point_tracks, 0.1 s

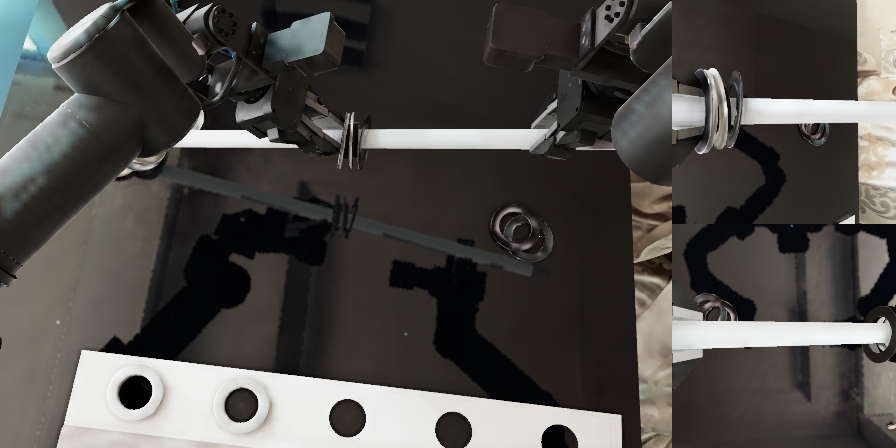R 226 -94 737, -17 31 94, 16 -93 33, 22. L -6 -103 809, 63 36 69, -15 93 -35, 21. Camera 857, 4 -34 -94
0: (609.0, 79.8, 0.624)
1: (546.7, 153.8, 0.730)
2: (548.8, 118.7, 0.744)
10: (258.4, 84.8, 0.726)
11: (327.7, 151.7, 0.801)
12: (333.3, 120.5, 0.816)

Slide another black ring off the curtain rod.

0: (589.7, 133.4, 0.641)
1: (524.2, 187.6, 0.748)
2: (525.2, 171.0, 0.755)
10: (240.0, 122.8, 0.719)
11: (308.5, 178.9, 0.803)
12: (311.2, 163.5, 0.810)
